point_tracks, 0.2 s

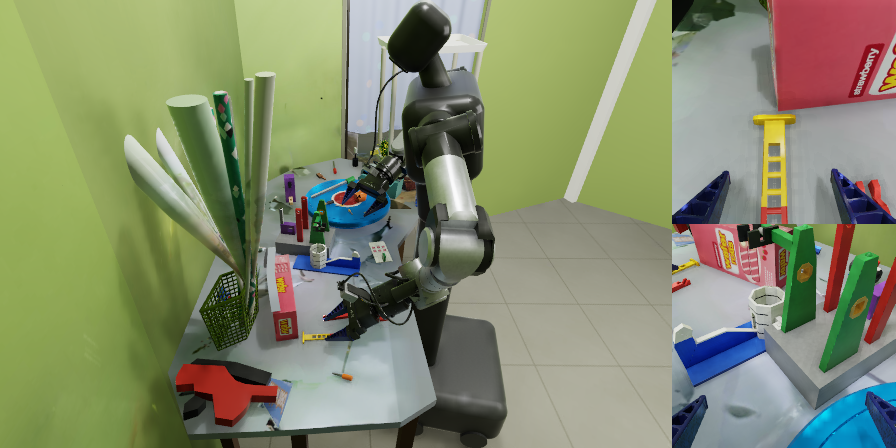R 64 -56 1419, -65 68 -33, -72 -41 56, 103. L -24 284 1092, -88 43 23, -6 -57 82, 67. Camera 886, 0 -82 -57
0: (375.2, 186.1, 1.459)
1: (367.4, 215.1, 1.385)
2: (341.6, 201.5, 1.454)
10: (366.6, 311.5, 1.065)
11: (326.5, 316.0, 1.128)
12: (328.0, 341.1, 1.056)

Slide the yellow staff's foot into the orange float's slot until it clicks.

0: (375.2, 186.1, 1.459)
1: (367.4, 215.2, 1.385)
2: (341.6, 201.5, 1.454)
10: (367.3, 312.2, 1.064)
11: (327.0, 317.1, 1.126)
12: (328.9, 342.3, 1.053)
